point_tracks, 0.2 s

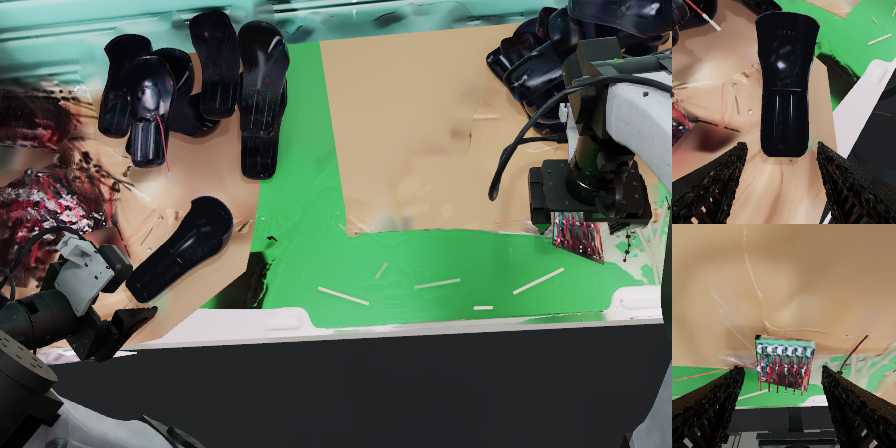R 287 0 864, 10 49 87, 99 1 -12, 80. L -250 84 884, 60 -18 78, 65 67 -35, 73. Camera 850, -9 -35 -93
0: (598.9, 168.1, 0.760)
1: (534.0, 223.6, 0.869)
2: (620.4, 224.5, 0.858)
10: (40.6, 320.2, 0.790)
11: (152.3, 319.9, 0.867)
12: (110.3, 266.5, 0.900)

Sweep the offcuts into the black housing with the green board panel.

0: (600.4, 169.4, 0.764)
1: (534.0, 226.4, 0.872)
2: (619.8, 229.1, 0.861)
10: (46.0, 319.6, 0.796)
11: (156.1, 317.7, 0.874)
12: (114.1, 264.5, 0.905)
